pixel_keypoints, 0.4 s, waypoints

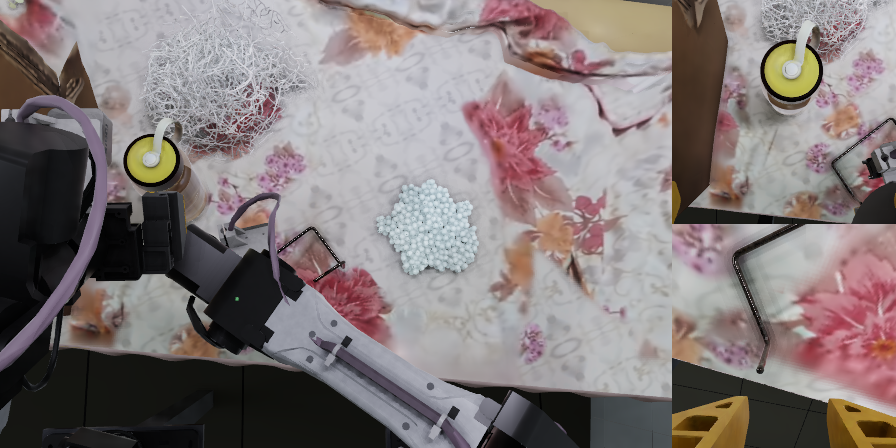R -88 110 734, -7 19 98, 97 -23 11, 34. L -209 -13 528, -6 -31 95, 100 -1 6, 94. Camera 851, 7 -19 -98

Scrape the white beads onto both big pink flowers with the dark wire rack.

R421649565407660555443642555 L217551500
